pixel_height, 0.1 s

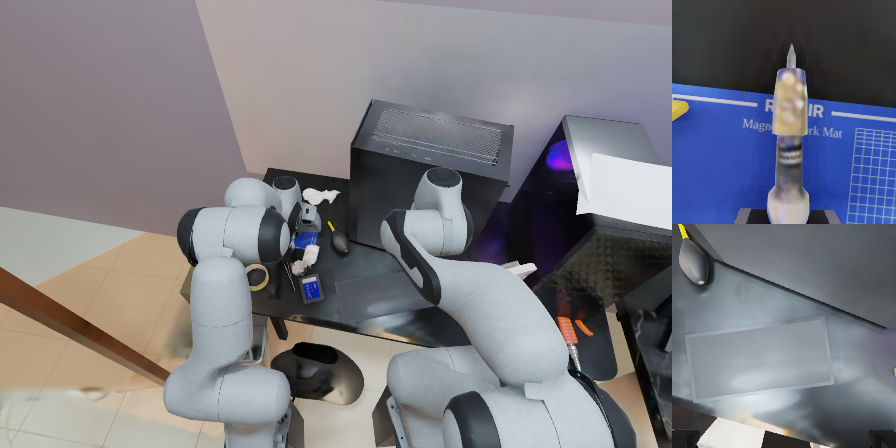R 210 850 504, -2 100 1, 100 2 5, 78. L -161 1132 731, 0 100 0, 100 0 -6, 14. Camera 1159, -1 83 56, 100 1 0

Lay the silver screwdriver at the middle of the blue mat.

L294233023500500500491
